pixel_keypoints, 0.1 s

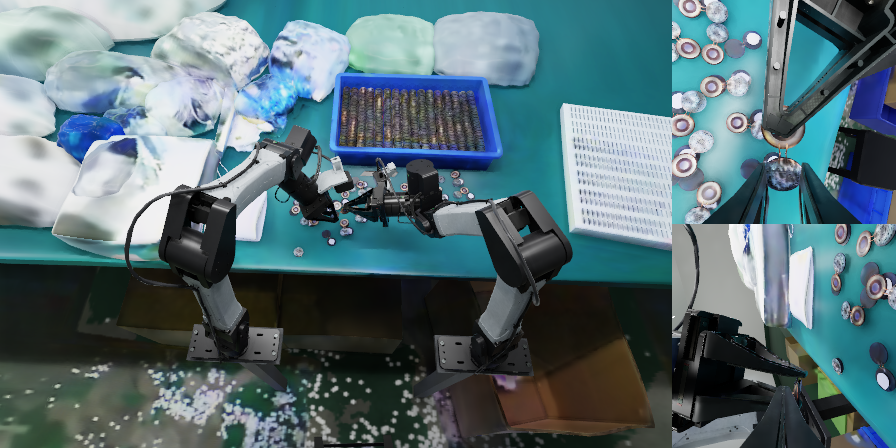R 33 -43 918, -96 2 27, 24 51 83, 0. L -9 -23 923, 57 47 67, 28 66 -70, 23. Camera 906, -1 -48 -88

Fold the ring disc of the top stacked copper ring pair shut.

R565482515515479512516488518 L465446500498492504495479496
